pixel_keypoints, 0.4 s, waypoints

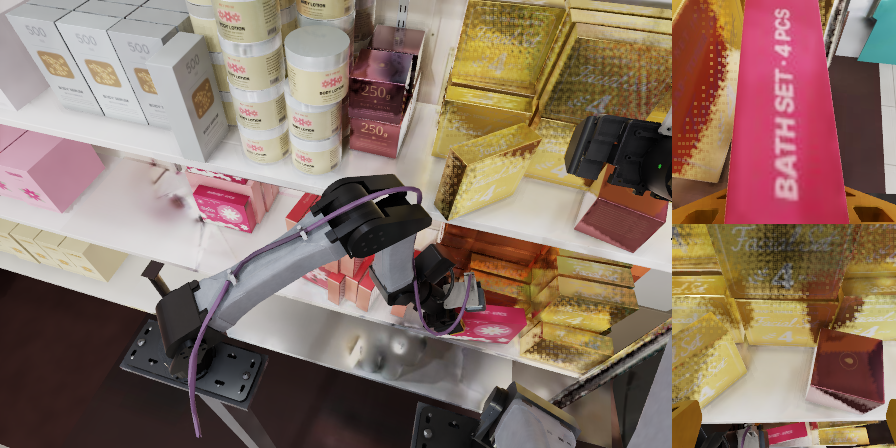R 333 -79 438, 26 -30 92, 95 23 -20, 93. L 271 202 868, 75 47 47, -12 79 -60, 37. Camera 498, 0 -62 -78

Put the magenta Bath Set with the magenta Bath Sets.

R857424500744380500853409500 L590596482627641488626617475
